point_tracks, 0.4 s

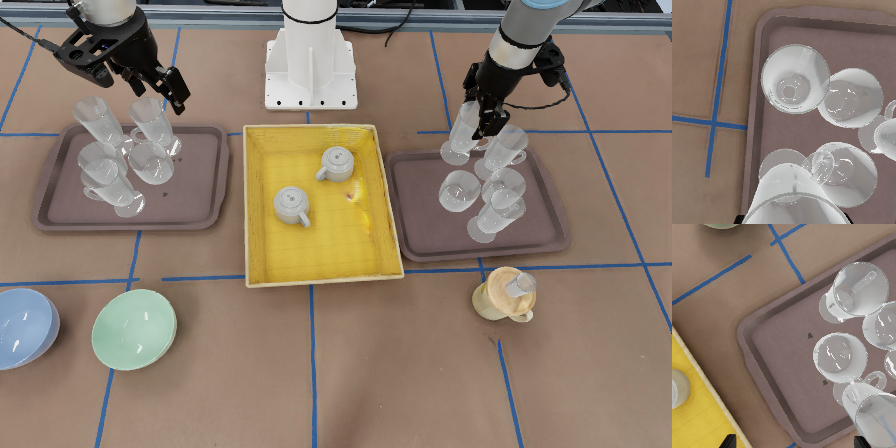R -330 -228 700, -6 42 91, -89 -44 15, 88. L 288 -215 791, -5 42 91, 17 90 -40, 74. Camera 809, 5 -42 -91
0: (133.3, 49.4, 0.591)
1: (184.7, 114.5, 0.692)
2: (138.2, 92.2, 0.708)
10: (496.2, 80.1, 0.682)
11: (478.3, 141.1, 0.772)
12: (464.3, 106.4, 0.810)

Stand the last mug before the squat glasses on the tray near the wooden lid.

0: (133.2, 49.4, 0.591)
1: (184.7, 114.4, 0.692)
2: (138.2, 92.2, 0.708)
10: (489.0, 93.7, 0.712)
11: (469.7, 143.3, 0.810)
12: (462.2, 124.0, 0.832)
